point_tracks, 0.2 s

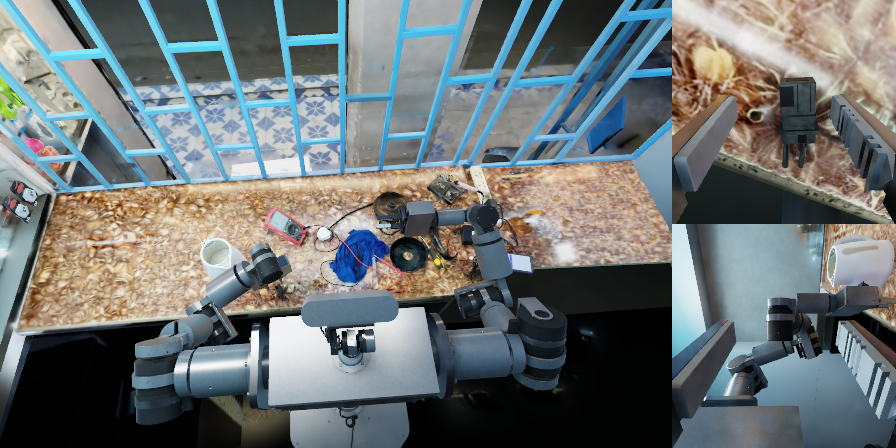R 138 -5 1127, -100 8 2, 5 47 88, 49. L -226 220 1342, -1 48 88, 86 -44 25, 45. Camera 1332, -2 -47 -88
0: (419.8, 219.4, 1.124)
1: (381.4, 217.0, 1.097)
2: (380.2, 227.5, 1.157)
10: (269.2, 272.1, 1.237)
11: (282.3, 279.7, 1.350)
12: (266.2, 288.3, 1.334)

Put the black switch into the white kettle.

0: (418.5, 220.2, 1.124)
1: (380.1, 218.0, 1.096)
2: (378.9, 228.4, 1.156)
10: (272.8, 278.1, 1.241)
11: (286.0, 284.9, 1.354)
12: (270.1, 293.8, 1.339)
